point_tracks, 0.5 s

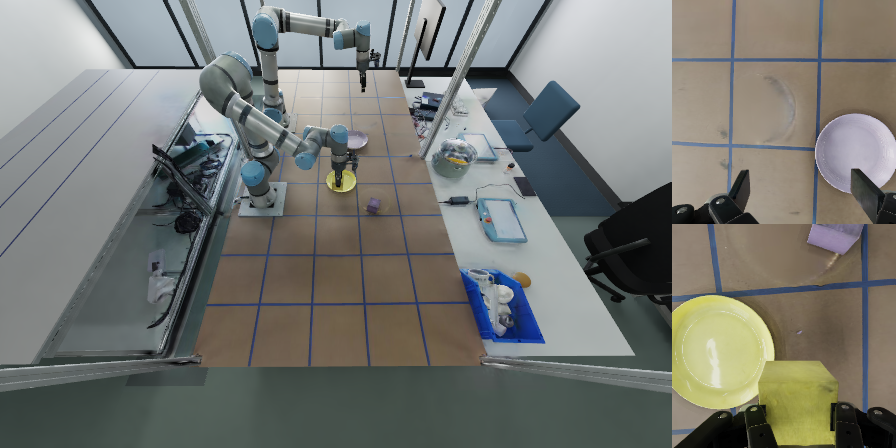R 13 -226 1150, 0 51 86, -5 86 -51, 48. L 167 -857 1339, 10 42 90, 4 91 -42, 87. Camera 1009, 0 -51 -86
0: (338.8, 165.6, 1.046)
1: (338.8, 177.3, 1.167)
2: (338.2, 186.9, 1.133)
10: (362.8, 67.0, 1.231)
11: (363.3, 93.2, 1.316)
12: (361.7, 82.3, 1.362)

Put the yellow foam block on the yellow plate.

0: (342.8, 158.9, 1.161)
1: (342.4, 172.7, 1.272)
2: (341.9, 176.2, 1.258)
